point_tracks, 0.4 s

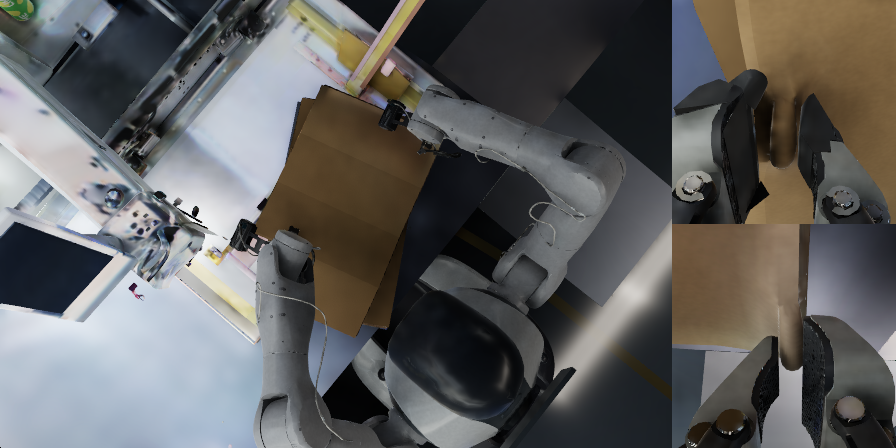R 239 -219 1385, 16 0 99, 41 -91 -6, 9. L -119 42 1372, -8 -11 99, 41 -91 -6, 12. Camera 1540, 0 -5 -100
0: (434.8, 124.9, 1.266)
1: (432.0, 139.1, 1.386)
2: (437.1, 128.1, 1.384)
10: (286.5, 249.1, 1.253)
11: (289.3, 235.6, 1.371)
12: (283.9, 247.6, 1.373)

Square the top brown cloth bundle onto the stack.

0: (423.2, 110.3, 1.269)
1: (422.2, 123.0, 1.388)
2: (424.4, 114.9, 1.387)
10: (300.2, 258.9, 1.253)
11: (298.8, 247.5, 1.371)
12: (296.7, 255.5, 1.372)
